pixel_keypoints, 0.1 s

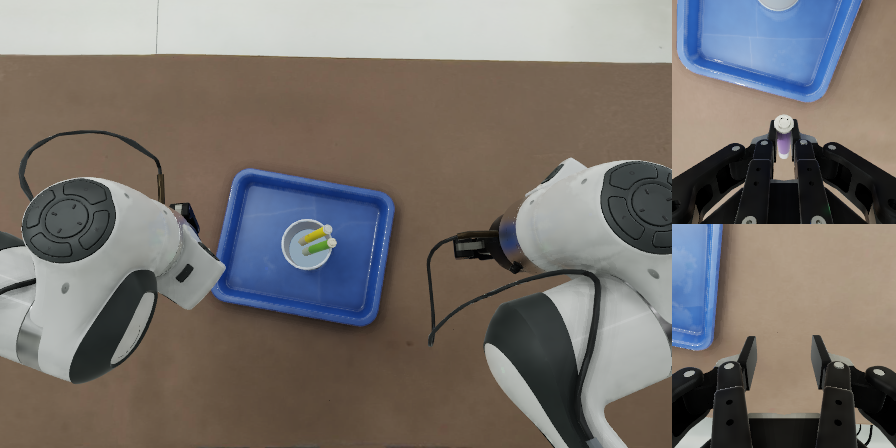R 219 39 644, -2 15 99, 100 -6 2, 46. L -216 47 679, -2 15 99, 9 99 -15, 15. Camera 865, 2 -15 -99

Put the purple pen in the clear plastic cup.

R681526500624541500671537500 L360526425409547433408528430
